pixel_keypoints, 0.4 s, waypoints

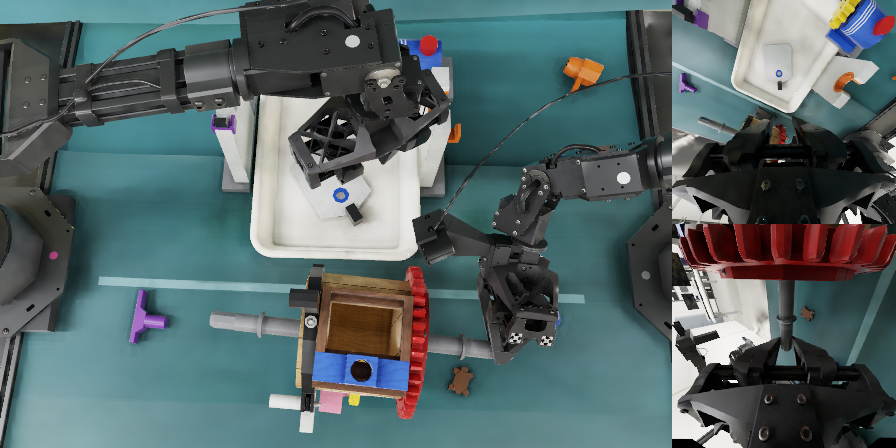R 184 139 668, -11 90 43, 4 -43 90, 17. L 32 -68 632, 1 27 96, 88 -45 12, 30. Camera 785, -1 -30 -95

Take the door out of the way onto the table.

R688544500664694507660672493 L525423731540458692503487692
